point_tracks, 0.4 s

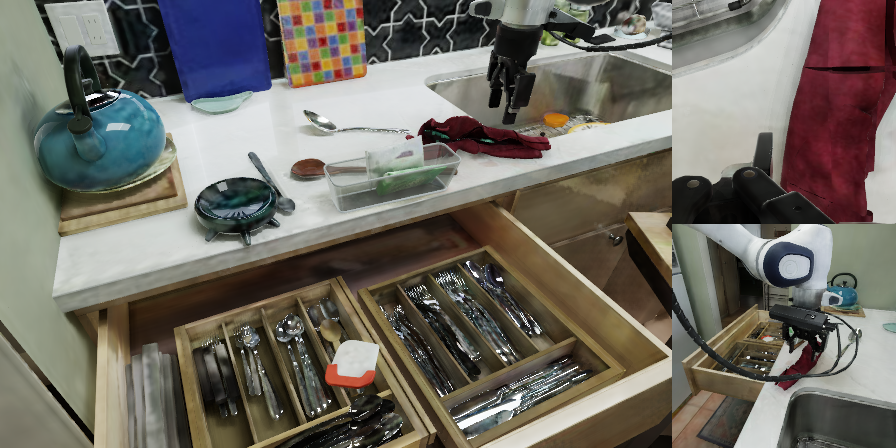R 321 -216 838, 3 77 63, 7 63 -77, 71. Camera 442, -1 -78 -63
0: (515.2, 49.9, 0.762)
1: (492.6, 103.8, 0.873)
2: (509.8, 123.8, 0.803)

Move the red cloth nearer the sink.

0: (540.3, 47.8, 0.754)
1: (515.7, 102.7, 0.865)
2: (529.7, 122.7, 0.794)
